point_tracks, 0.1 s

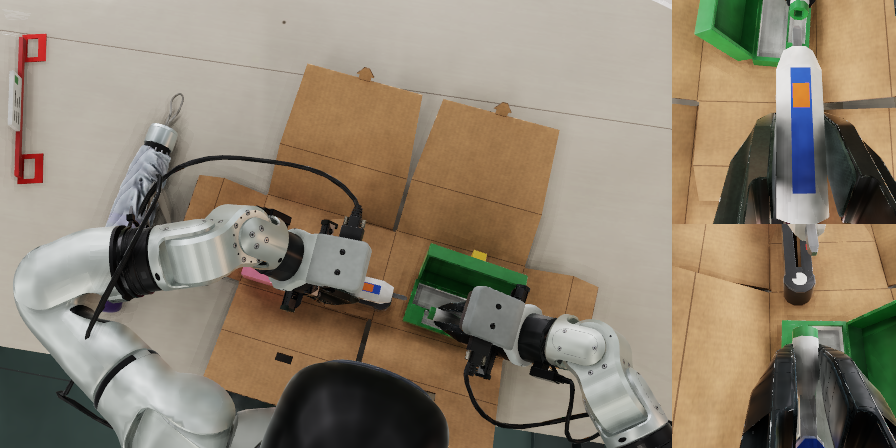R 123 104 862, -73 -11 68, 32 -93 20, 13. L 20 67 847, 67 32 67, -24 95 -21, 24. Camera 922, 0 -22 -98
0: (545.0, 340.5, 0.780)
1: (442.5, 332.1, 0.858)
2: (451.3, 303.5, 0.865)
10: (275.0, 252.5, 0.766)
11: (349.2, 304.9, 0.842)
12: (358.8, 266.2, 0.851)

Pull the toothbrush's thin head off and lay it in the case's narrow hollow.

0: (543.9, 341.8, 0.782)
1: (443.5, 328.1, 0.861)
2: (448.8, 311.1, 0.866)
10: (275.0, 252.5, 0.766)
11: (351.9, 294.2, 0.845)
12: (356.2, 276.6, 0.849)
